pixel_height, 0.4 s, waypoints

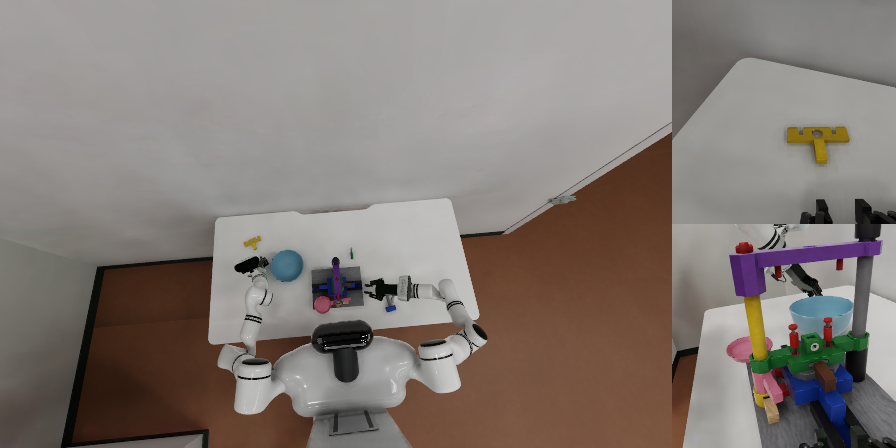R 126 1303 201, -87 48 10, 14 5 99, 24. L -369 1333 334, -28 76 59, 90 0 43, 27. Camera 1396, -1 93 36, 100 1 0

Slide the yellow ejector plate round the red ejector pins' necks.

R368289093500500500501 L255249034501500500501
